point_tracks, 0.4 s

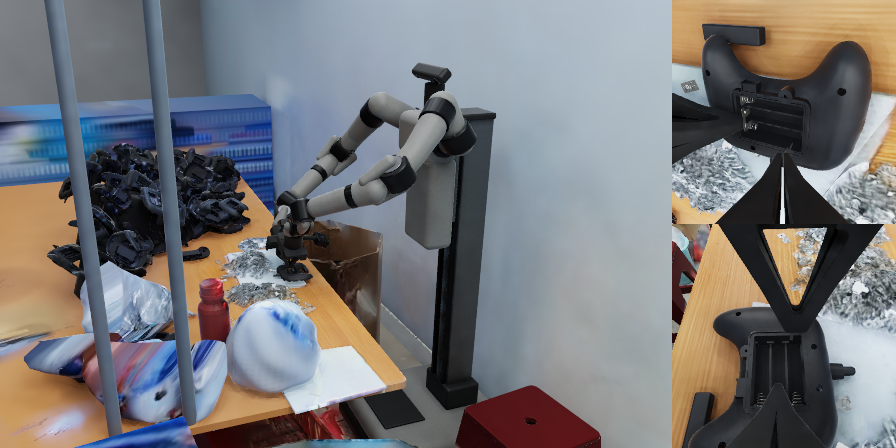R -147 122 1984, 28 78 -56, -94 11 -32, 0. L -141 123 1929, -15 74 65, 32 66 -68, 1. Camera 832, 0 -94 -34
0: (279.6, 232.8, 2.051)
1: (291.7, 262.7, 1.987)
2: (285.5, 263.6, 1.981)
10: (293.6, 235.9, 1.850)
11: (290.3, 267.2, 1.922)
12: (288.4, 262.3, 1.936)

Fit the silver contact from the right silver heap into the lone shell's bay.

0: (279.6, 233.2, 2.052)
1: (291.9, 263.1, 1.989)
2: (285.7, 264.0, 1.982)
10: (293.2, 239.1, 1.852)
11: (290.0, 270.1, 1.924)
12: (288.2, 265.4, 1.937)
